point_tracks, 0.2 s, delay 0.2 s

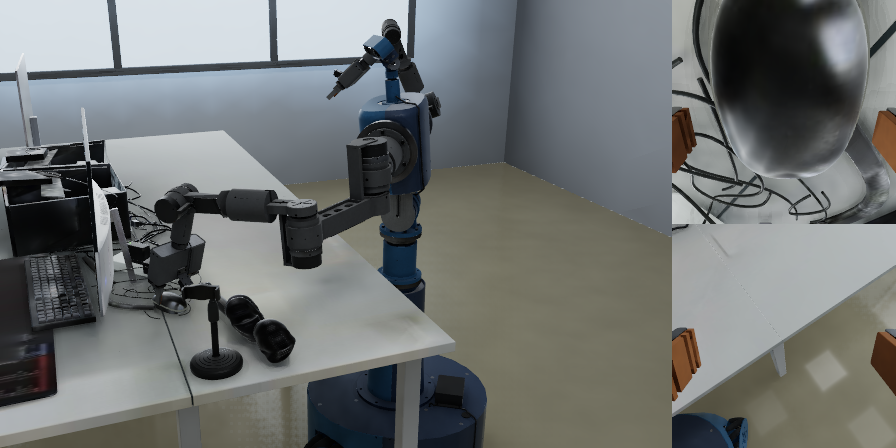R -11 -458 2531, -69 61 38, 24 -30 92, 68. L -412 175 1790, -24 82 51, -64 26 -73, 68. Base. Head 24 41. Camera 818, 0 -94 -34
0: (356.8, 71.1, 2.485)
1: (329.8, 96.3, 2.490)
2: (335.9, 92.9, 2.571)
10: (177.4, 255.4, 1.729)
11: (156.8, 299.8, 1.758)
12: (185.1, 288.1, 1.822)
base: (0.000, 0.000, 0.000)
head: (0.420, 0.714)

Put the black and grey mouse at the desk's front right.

10: (176.3, 261.4, 1.739)
11: (162.2, 302.9, 1.782)
12: (177.9, 296.2, 1.818)
head: (0.418, 0.715)
